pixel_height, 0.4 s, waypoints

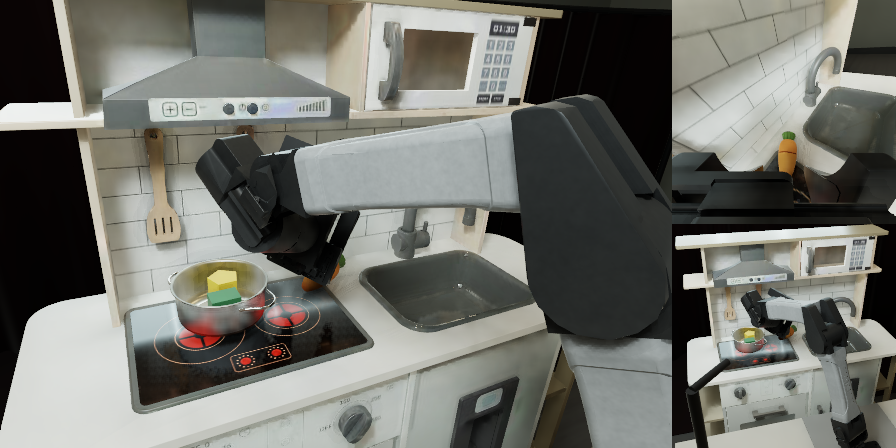R -24 294 553, 32 42 85, 88 20 -43, 62. Camera 355, 2 39 92, 100 -5 0

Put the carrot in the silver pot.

R318269031492504498501
